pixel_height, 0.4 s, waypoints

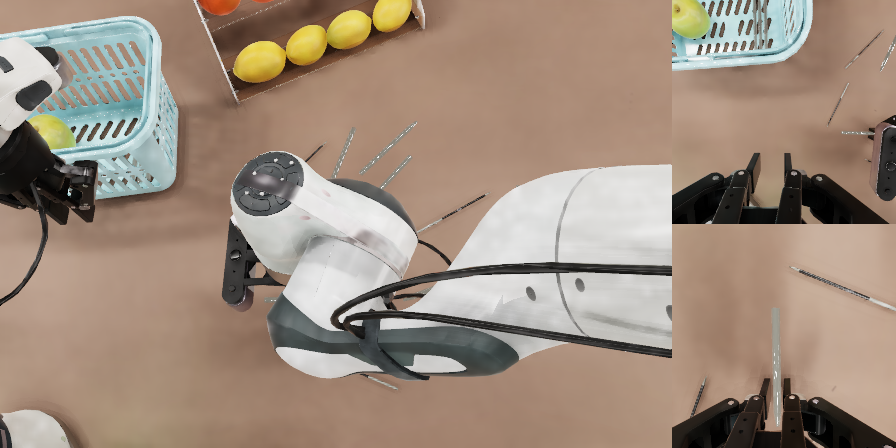R -123 838 257, 0 100 0, 1 0 100, 15. L -377 598 297, 0 100 0, 100 0 0, 30. Camera 851, -11 91 40, 99 12 0

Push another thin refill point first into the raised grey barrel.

R324292037500501500485 L075210254500501500499
